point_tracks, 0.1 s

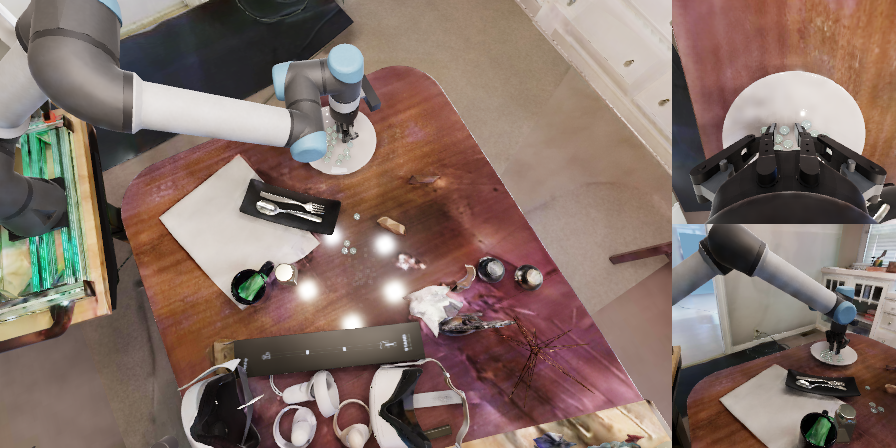R 20 -259 1023, 0 27 96, 43 87 -24, 30. Camera 948, 0 -27 -96
0: (344.0, 108.4, 0.908)
1: (339.1, 125.8, 1.029)
2: (346.8, 139.9, 1.017)

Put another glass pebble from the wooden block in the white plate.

0: (344.4, 105.1, 0.886)
1: (339.4, 123.2, 1.008)
2: (347.3, 137.7, 0.996)
